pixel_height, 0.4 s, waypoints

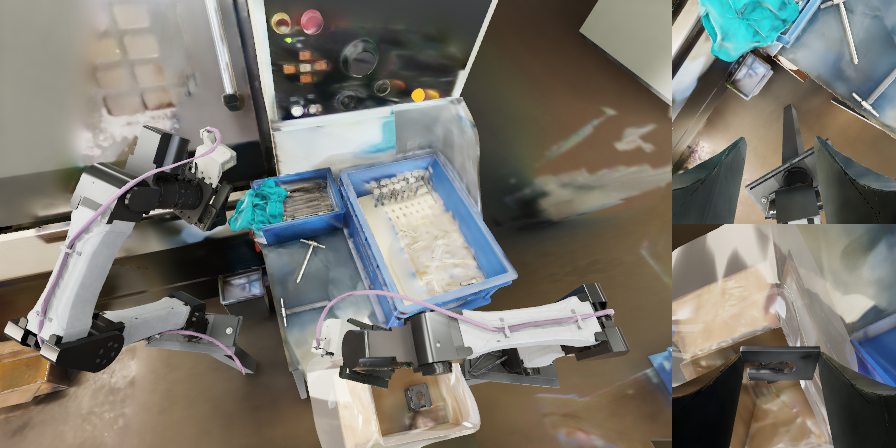R 73 761 99, -45 89 6, 17 2 99, 56. L -244 638 373, 35 82 46, 79 0 -61, 50. Camera 1043, 1 88 48, 100 -2 0

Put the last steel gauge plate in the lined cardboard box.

R394394253503481520459 L214212405500500500500
